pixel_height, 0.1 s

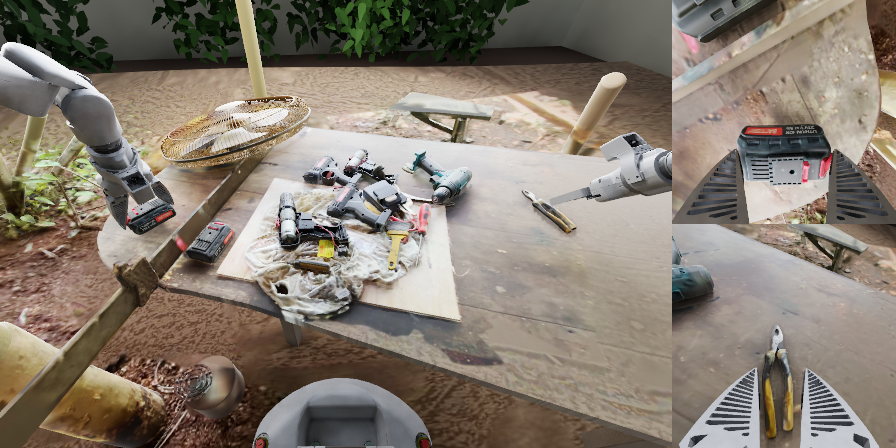R 646 486 586, -2 82 58, 97 -12 21, 57. L -510 502 541, -23 95 20, -66 0 -75, 115. Base. Head 0 45. Camera 559, 0 71 71, 100 0 0

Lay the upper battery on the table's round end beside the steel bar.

R566199073500500500501 L148218043499499500459 B500500500 E500500
